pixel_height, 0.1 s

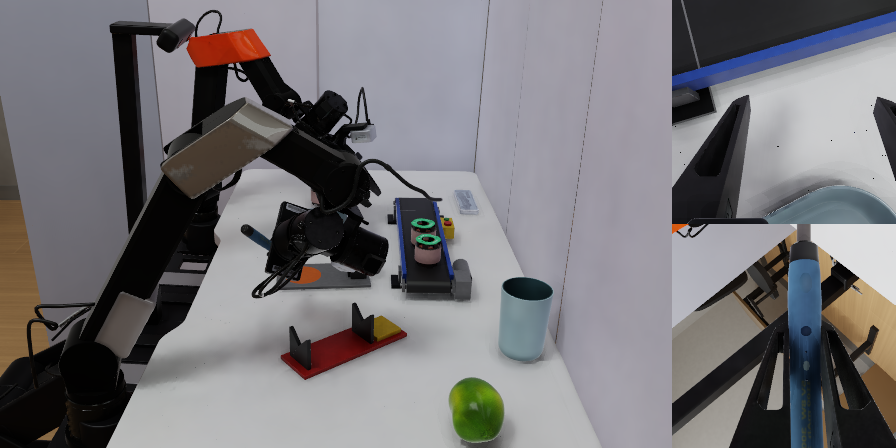R -97 453 958, -41 51 76, -20 76 -62, 15. L 70 486 1268, 71 66 -25, -34 0 -94, 63. Camera 573, 0 40 92, 100 0 0

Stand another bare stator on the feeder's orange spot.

R273249120500500500485 L360191087501491503501
